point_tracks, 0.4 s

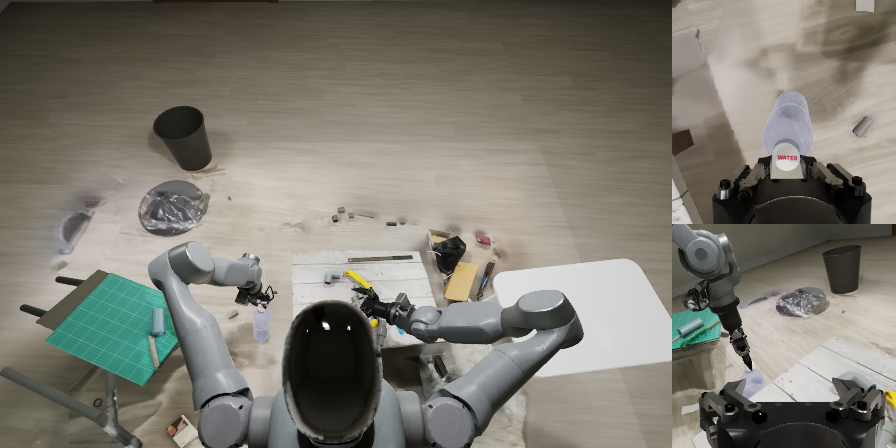R 30 252 1327, -80 -13 58, 55 -56 62, 96. L -283 314 1497, 2 54 84, -96 -21 17, 30. Camera 1413, -1 -55 -84
0: (375.4, 308.0, 1.257)
1: (335.4, 310.8, 1.291)
2: (353.7, 287.6, 1.363)
10: (255.3, 294.2, 1.396)
11: (255.4, 305.0, 1.501)
12: (267.7, 308.3, 1.493)

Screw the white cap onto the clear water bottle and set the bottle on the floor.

0: (375.4, 308.0, 1.257)
1: (335.3, 310.9, 1.291)
2: (353.8, 287.5, 1.363)
10: (255.6, 293.5, 1.397)
11: (259.3, 305.2, 1.500)
12: (264.2, 306.5, 1.497)
